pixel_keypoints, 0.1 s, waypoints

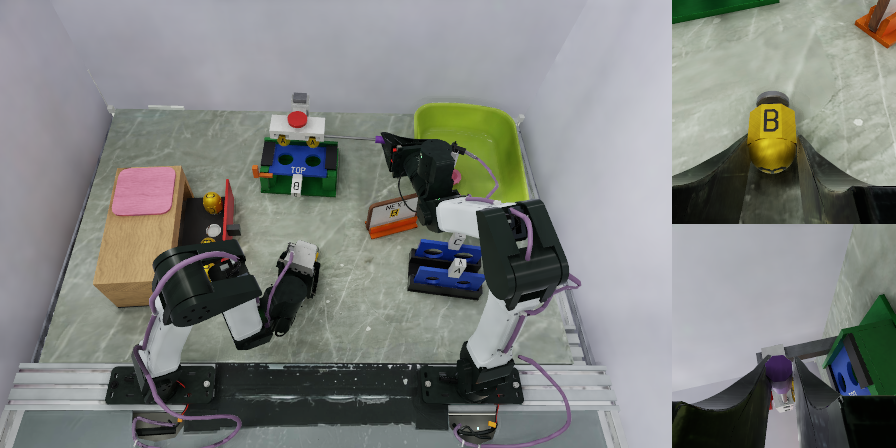R 117 -191 1010, -21 -72 66, -5 69 73, 16. L -64 85 1021, 29 -67 68, 95 30 -11, 36. Camera 946, 4 -51 -86

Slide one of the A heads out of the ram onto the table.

R568425501553366503551381498 L454619505477559505469554501
